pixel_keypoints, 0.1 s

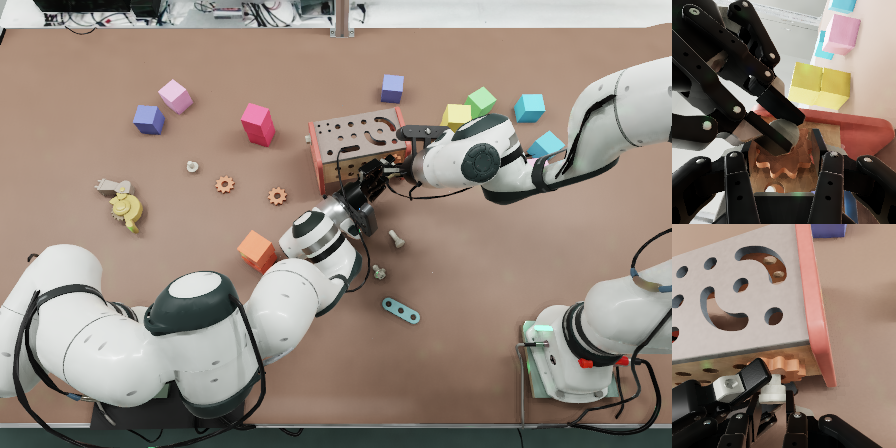R 149 -136 1031, -30 -9 95, 95 -5 30, 25. L 144 -154 1044, 75 -64 16, 19 44 88, 51. Camera 1040, 0 -35 -94

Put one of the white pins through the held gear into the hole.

R581418501554421504561420497 L521455500556417483555407517
